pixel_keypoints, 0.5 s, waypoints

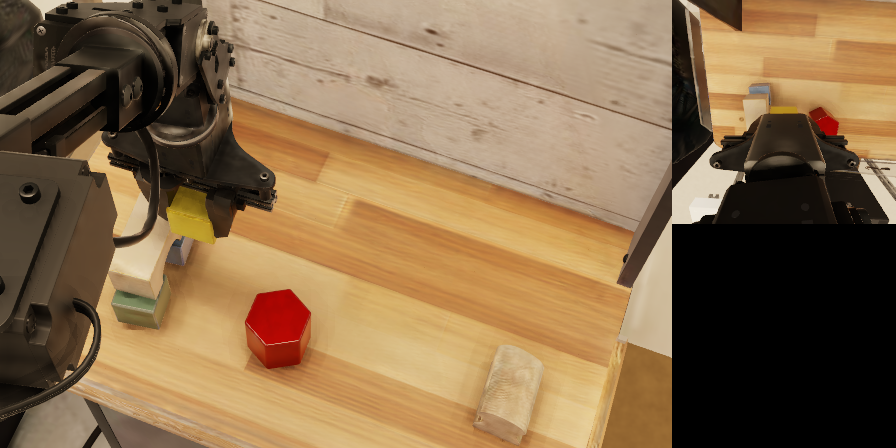R -84 -11 629, -1 47 88, 95 28 -14, 28. Camera 640, 0 -49 -87

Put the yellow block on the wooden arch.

R281294500299464496330477503
